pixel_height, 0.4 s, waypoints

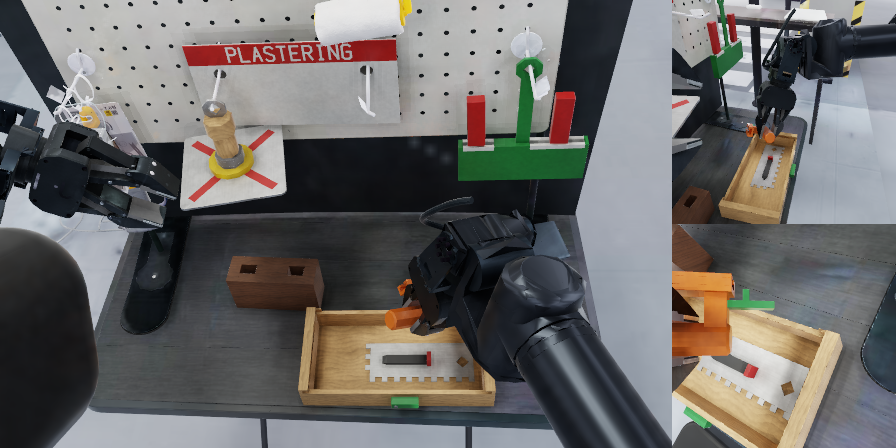R 14 759 474, -32 93 19, 27 28 -92, 24. L -250 516 483, 82 57 -1, -57 82 -10, 38. Camera 883, -9 76 64, 99 12 0

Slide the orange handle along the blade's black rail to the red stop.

R388310130495526513487 L189218340530503500499
